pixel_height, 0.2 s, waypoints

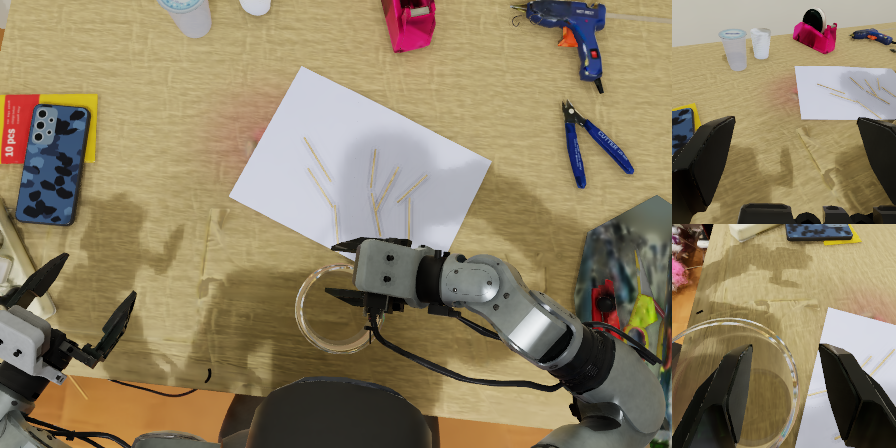R 19 677 56, -84 53 13, 16 1 99, 41. L -244 661 41, 48 26 84, 87 -3 -49, 82. Camera 844, 2 99 16, 100 -2 0

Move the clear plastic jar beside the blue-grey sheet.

R339269158500500500499
